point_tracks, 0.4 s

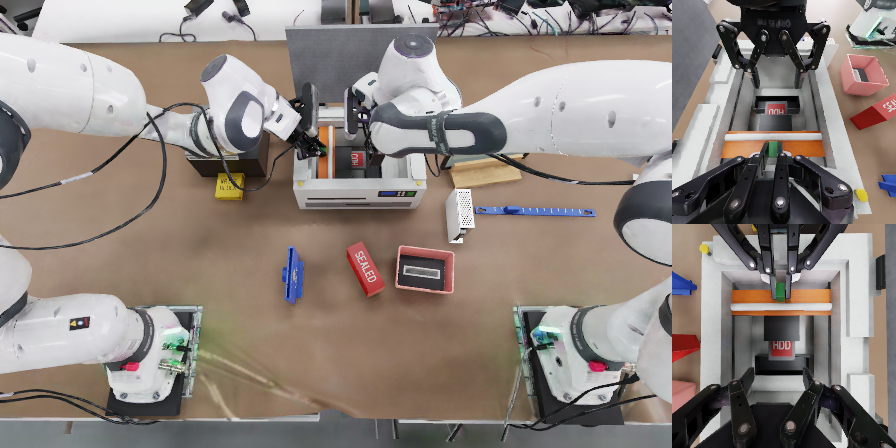R 93 -196 915, -12 32 94, 1 -94 33, 75. L -42 -197 920, 55 27 79, 0 95 -32, 14. Camera 938, -2 -32 -95
0: (381.6, 123.8, 0.802)
1: (371.2, 166.5, 0.899)
2: (370.3, 135.4, 0.930)
10: (291.4, 129.0, 0.825)
11: (320.5, 156.4, 0.914)
12: (320.7, 145.1, 0.925)

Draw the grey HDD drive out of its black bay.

0: (373.2, 128.8, 0.824)
1: (364.7, 170.0, 0.921)
2: (363.7, 139.4, 0.953)
10: (291.4, 129.0, 0.825)
11: (320.6, 154.0, 0.917)
12: (320.7, 147.4, 0.923)
